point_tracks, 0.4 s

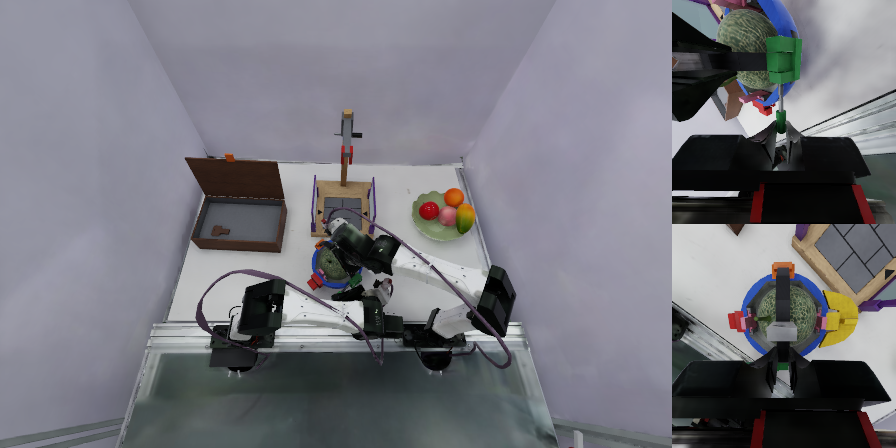R 30 121 871, -38 6 92, 76 -55 35, 18. L 6 228 856, -15 -25 96, 49 82 29, 15. Camera 973, 2 -50 -87
0: (363.5, 265.6, 0.760)
1: (341.0, 266.1, 0.864)
2: (350.0, 258.9, 0.877)
10: (344.9, 320.4, 0.741)
11: (340.7, 302.0, 0.861)
12: (335.2, 293.6, 0.851)

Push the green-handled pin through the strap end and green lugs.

0: (362.9, 266.0, 0.758)
1: (341.6, 265.7, 0.863)
2: (346.3, 262.0, 0.871)
10: (351.8, 316.6, 0.746)
11: (348.4, 295.8, 0.864)
12: (345.0, 291.2, 0.859)
